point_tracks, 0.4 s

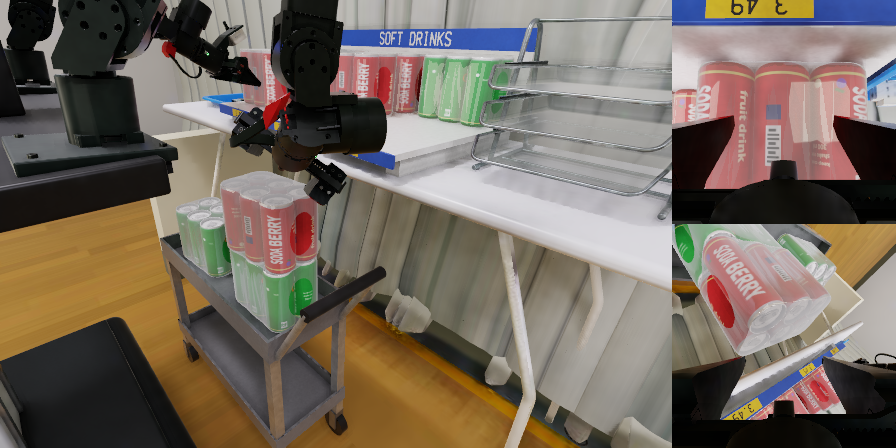R -83 -86 578, -27 12 96, -80 -57 -16, 86. L -225 -364 934, 66 23 72, -63 -35 69, 86. Camera 205, 2 -89 -45
0: (296.3, 144.6, 0.463)
1: (310.8, 189.1, 0.586)
2: (255.6, 149.1, 0.569)
10: (205.2, 55.6, 0.848)
11: (238.9, 80.2, 0.970)
12: (258.2, 83.4, 0.897)

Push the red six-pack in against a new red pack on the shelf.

0: (296.7, 146.4, 0.461)
1: (311.2, 188.7, 0.585)
2: (255.1, 149.6, 0.567)
10: (202.7, 49.5, 0.821)
11: (237.9, 84.1, 0.939)
12: (256.6, 80.6, 0.859)
